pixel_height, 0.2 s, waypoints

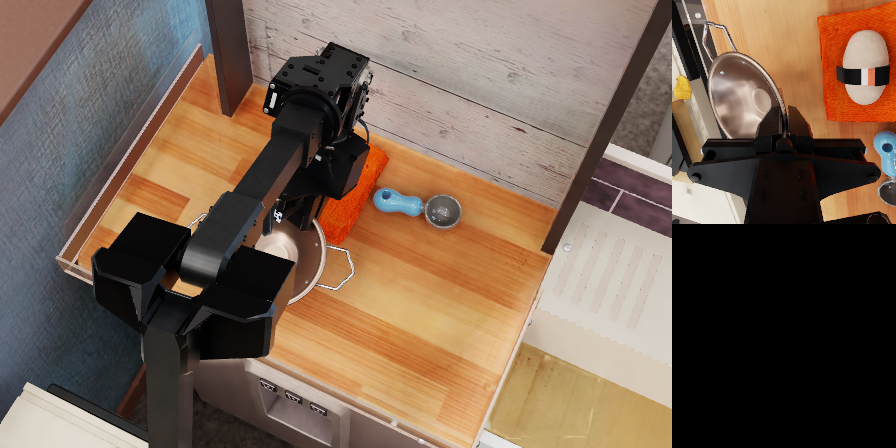R -30 786 379, -24 92 -31, 56 40 72, 6. Camera 861, 0 91 42, 100 0 0

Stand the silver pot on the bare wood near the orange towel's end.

R243213057500458501494
